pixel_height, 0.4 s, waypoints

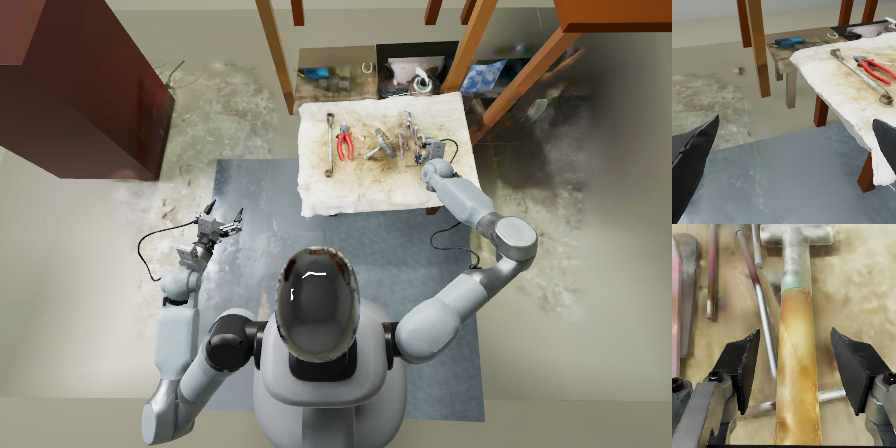R 340 1242 730, 8 73 68, 99 0 -11, 46. L -358 1053 437, 27 28 92, 96 2 -29, 92. Camera 1269, -1 94 33, 100 1 0

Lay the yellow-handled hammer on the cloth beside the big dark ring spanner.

R424154021500500500501
